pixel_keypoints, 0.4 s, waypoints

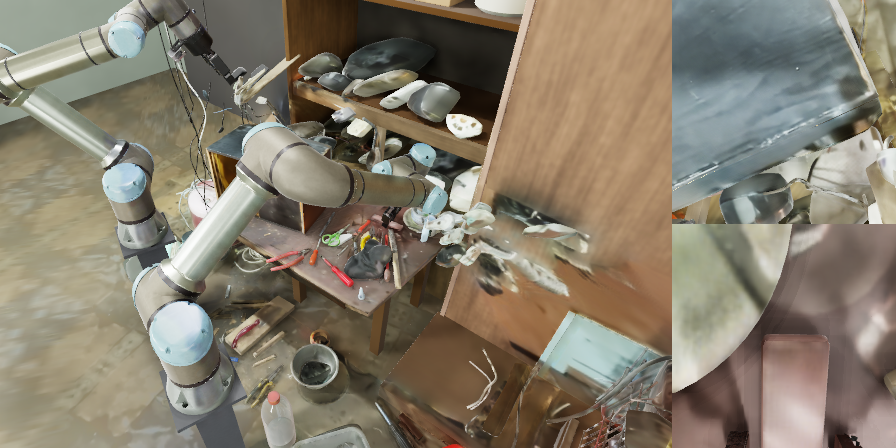R 179 -10 1443, -24 63 74, -55 54 -63, 39. L -335 -451 1295, 41 49 77, -54 -54 64, 88. Camera 947, 1 -76 -65

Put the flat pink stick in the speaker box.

R564461500555490497549501502
